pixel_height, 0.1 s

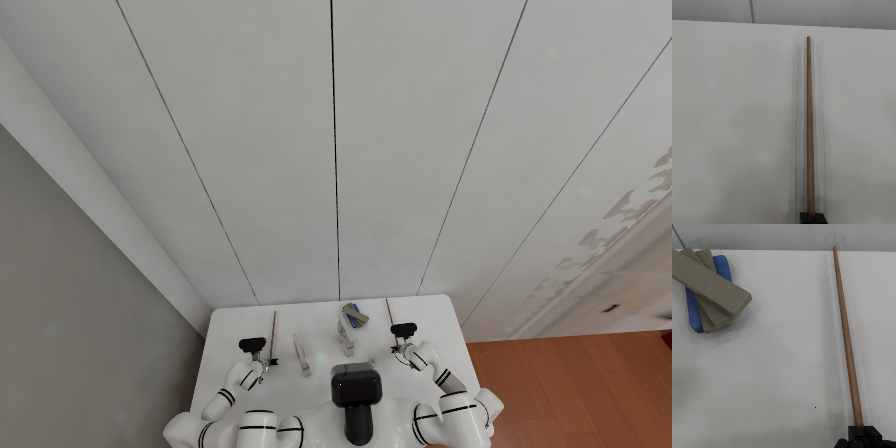R 239 1319 449, -5 91 41, 99 0 11, 6. L -308 1323 399, -1 93 37, 100 0 5, 6. Camera 1355, -2 75 66, 100 2 0

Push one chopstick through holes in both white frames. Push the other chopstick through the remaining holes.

R401344050498483499494 L265361051494510502494
